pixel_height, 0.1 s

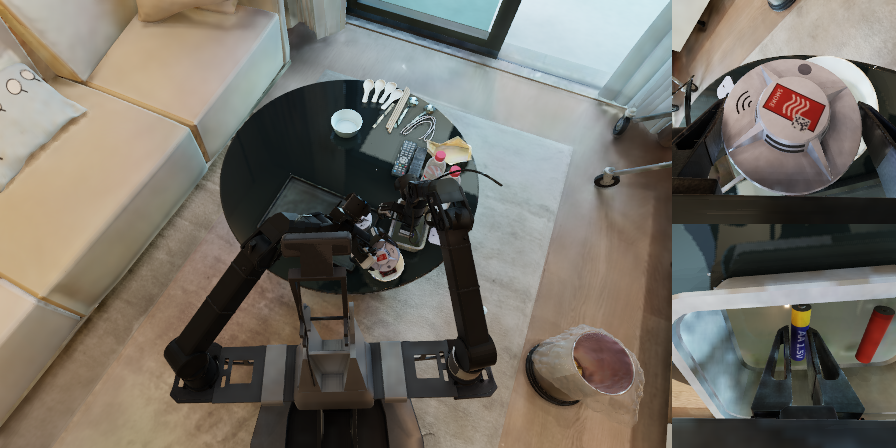R 228 1108 556, 0 100 -1, 39 1 92, 13. L 133 1019 432, 75 62 -25, -65 61 -46, 95. Camera 1129, 0 88 47, 100 0 0

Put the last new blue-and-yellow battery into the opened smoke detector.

R407231024500500500487 L382252123517508486459
